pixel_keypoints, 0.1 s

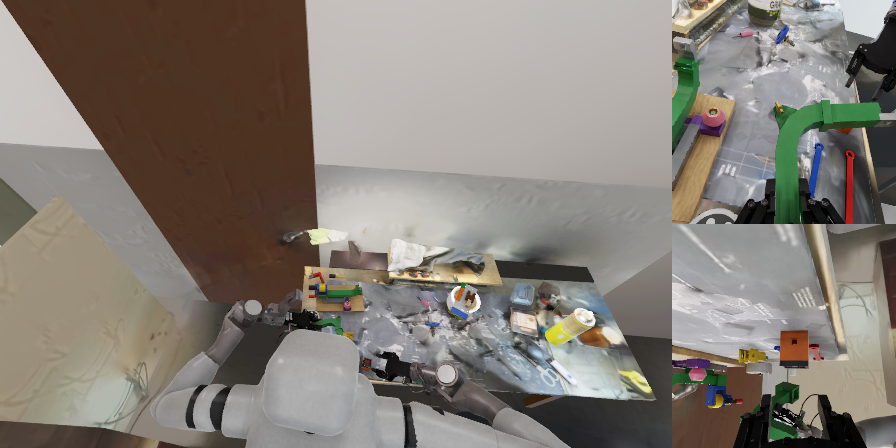R 148 492 1047, -76 10 64, -40 70 -58, 44. L -66 376 1111, 88 29 37, 11 62 -77, 20. Camera 1193, 2 -65 -76

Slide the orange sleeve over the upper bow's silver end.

R572717503545693506538723500 L453641500483654505482644496
